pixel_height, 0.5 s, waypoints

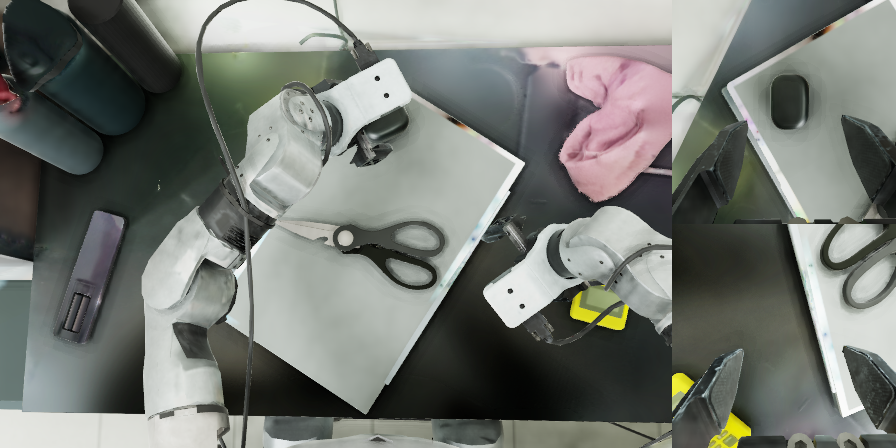R 148 789 74, -36 93 -1, -61 -23 76, 74. L -11 754 235, 44 85 28, 45 6 -89, 67. Camera 847, -6 99 15, 100 6 0

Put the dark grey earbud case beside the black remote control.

R509264058500500500499 L380126041500500500501
